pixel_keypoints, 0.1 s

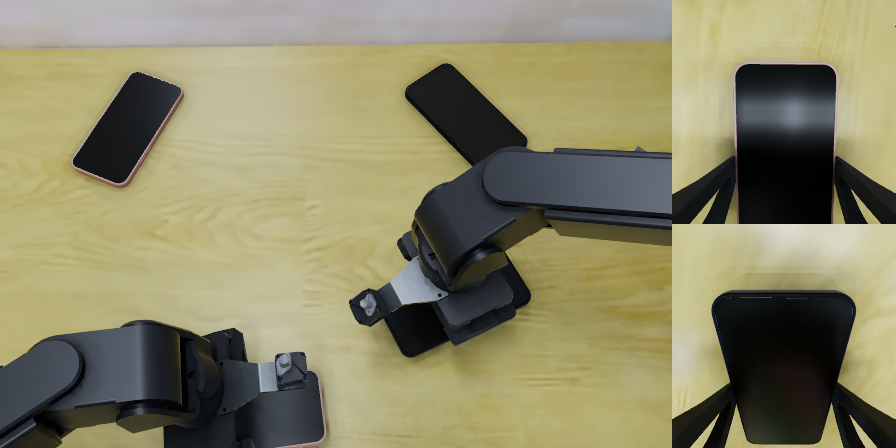R 120 76 775, 10 42 90, -42 -80 42, 73. L -90 183 723, 35 40 85, 13 88 -46, 73. Camera 760, 0 -44 -90

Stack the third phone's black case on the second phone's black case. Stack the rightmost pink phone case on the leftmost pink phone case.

R625482493627590506609523484 L321676493394752513385675485
